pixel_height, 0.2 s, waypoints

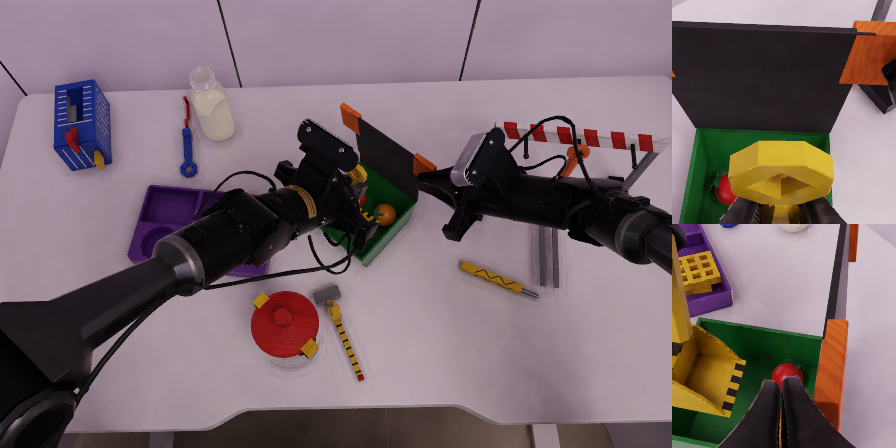R 102 679 393, -77 47 44, 50 1 86, 0. L 2 665 378, 49 66 58, 77 -1 -64, 14. Camera 850, -3 90 44, 100 3 0

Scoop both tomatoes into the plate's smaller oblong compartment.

L358194165501501499486
